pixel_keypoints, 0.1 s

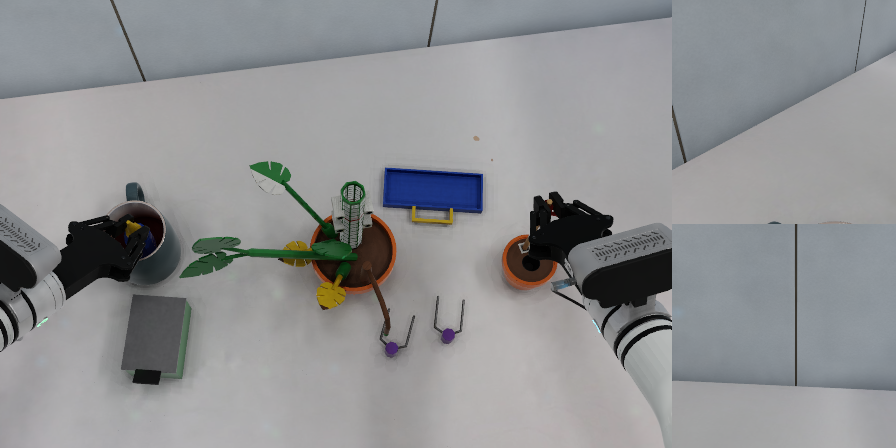R 227 -21 918, -23 -60 76, 96 -25 9, 12. L -238 6 1001, 48 -43 77, 81 54 -20, 19. Camera 1030, 0 -35 -94

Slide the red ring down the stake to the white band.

R754595527697490525714484524 L224581500305514502292501498
